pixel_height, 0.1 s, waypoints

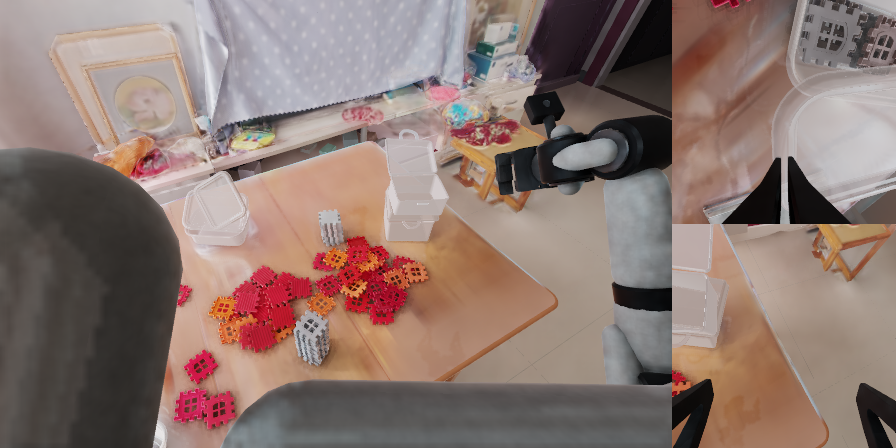R 340 362 477, 14 68 72, 98 -21 1, 89. L -391 566 195, -2 96 -28, -17 -28 -94, 4. Base. Camera 681, 0 72 69, 100 0 0

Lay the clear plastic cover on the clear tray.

R526172318500500500500 L108384116501508500496 B500500500
